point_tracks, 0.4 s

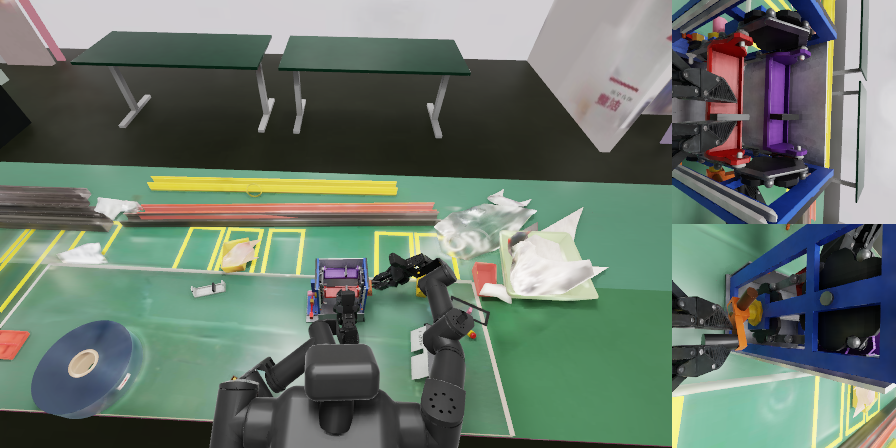R 168 257 1363, -72 45 53, -3 -78 63, 18. L 36 277 1261, -3 -38 92, 100 -3 2, 23. Camera 1324, 1 -64 -77
0: (397.6, 273.1, 1.300)
1: (375.2, 287.2, 1.351)
2: (374.3, 279.4, 1.375)
10: (346.8, 312.2, 1.150)
11: (350.2, 292.8, 1.261)
12: (339.5, 293.3, 1.260)

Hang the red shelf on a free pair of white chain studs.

0: (397.8, 272.6, 1.300)
1: (375.6, 289.0, 1.345)
2: (374.3, 276.0, 1.384)
10: (347.1, 314.7, 1.145)
11: (350.5, 295.3, 1.257)
12: (339.6, 295.6, 1.256)
